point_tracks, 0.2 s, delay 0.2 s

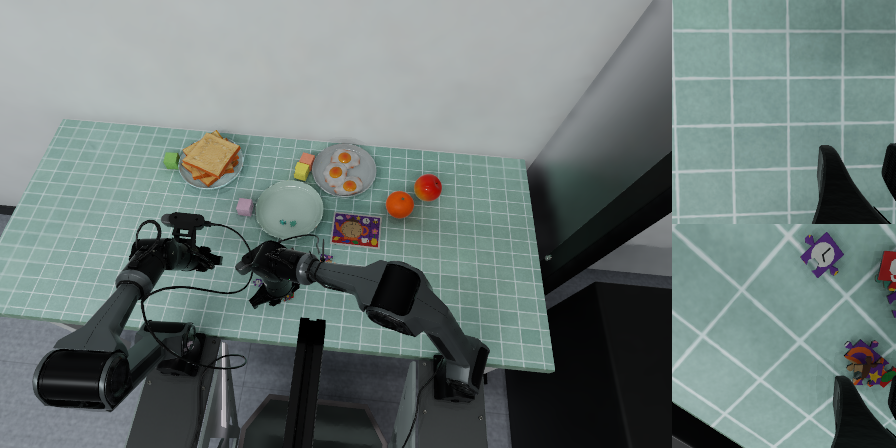R -128 168 976, -1 46 89, 79 -54 29, 25. L -320 81 964, 2 13 99, 99 10 -3, 29. Camera 979, 2 -46 -89
0: (276.4, 277.5, 0.870)
1: (274.2, 300.3, 0.970)
2: (290.0, 289.0, 0.983)
10: (179.5, 255.6, 0.845)
11: (210.0, 259.5, 0.963)
12: (189.4, 257.4, 0.964)

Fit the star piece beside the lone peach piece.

0: (277.0, 278.0, 0.873)
1: (274.1, 300.6, 0.973)
2: (289.8, 289.5, 0.986)
10: (179.5, 255.6, 0.845)
11: (210.2, 259.5, 0.963)
12: (189.2, 257.3, 0.964)
